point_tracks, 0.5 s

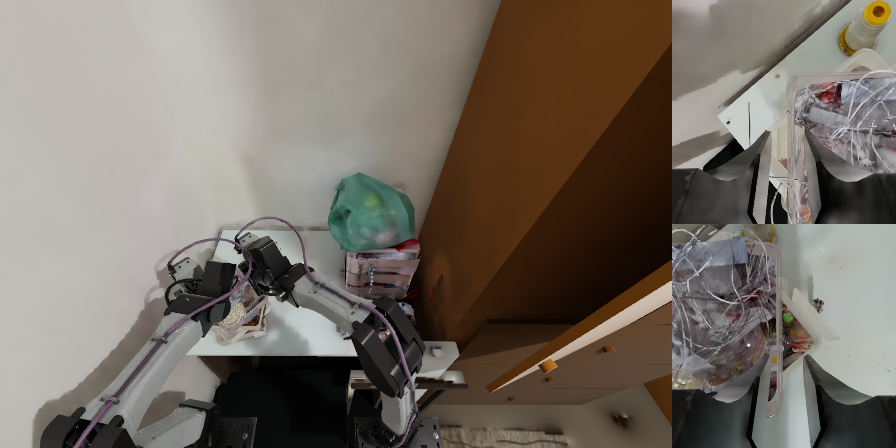R -223 158 812, -62 1 79, 66 -54 53, 27. L -361 220 766, -64 4 77, 64 -52 56, 27. Camera 866, 2 -69 -73
0: (277.2, 285.7, 0.718)
1: (251.4, 284.5, 0.800)
2: (264.5, 274.0, 0.825)
10: (216.0, 314.6, 0.673)
11: (209.8, 299.9, 0.779)
12: (194.0, 311.6, 0.752)

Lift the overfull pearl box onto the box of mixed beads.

0: (292.1, 280.7, 0.660)
1: (262.6, 283.3, 0.741)
2: (277.7, 270.7, 0.769)
10: (196.1, 318.9, 0.567)
11: (194.5, 298.5, 0.676)
12: (171.3, 315.8, 0.644)
